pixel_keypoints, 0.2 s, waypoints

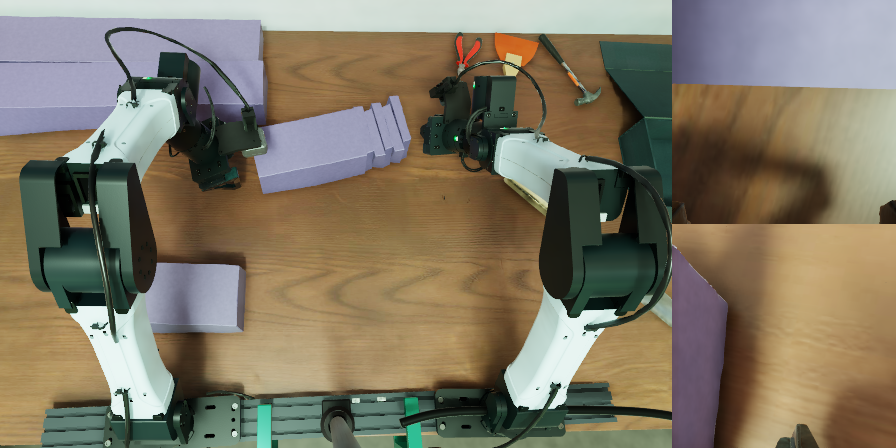R 173 -180 859, -43 -24 87, 90 -12 41, 0. L -191 -101 815, 26 24 94, 27 91 -31, 61. Camera 785, 4 -32 -95

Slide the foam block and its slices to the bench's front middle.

R631368497581363495593363498 L360376498400449498391387500
